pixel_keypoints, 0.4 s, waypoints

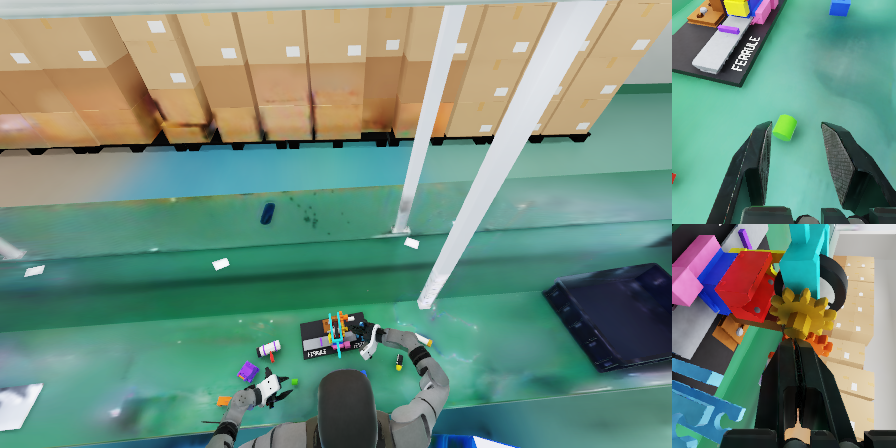R 55 388 1013, -87 -3 49, -33 -70 -63, 0. L -163 555 941, 75 7 66, 45 68 -58, 35. Camera 1129, -1 -66 -75

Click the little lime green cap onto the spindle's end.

L422733527454749504452718516
